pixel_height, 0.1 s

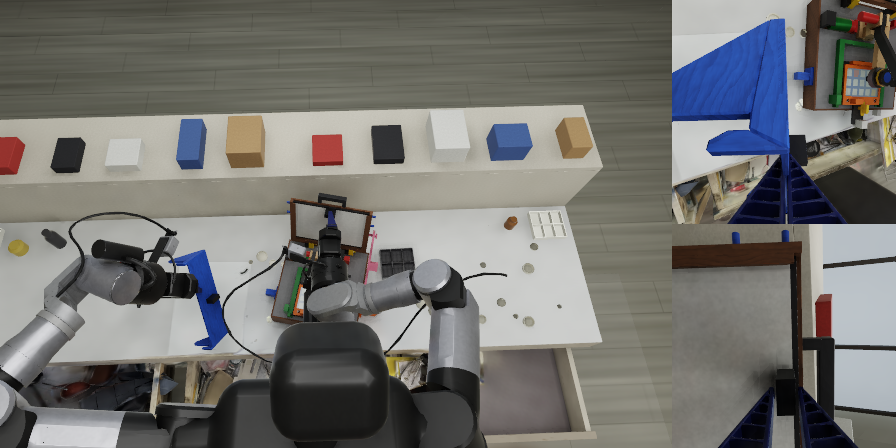R -10 1108 535, -9 27 96, 6 -96 27, 21. L -322 1070 323, 37 90 25, 93 -35 -11, 4. Camera 1341, 1 91 42, 100 -1 0

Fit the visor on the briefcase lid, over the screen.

R329217233500500500499 L205287282505518498496
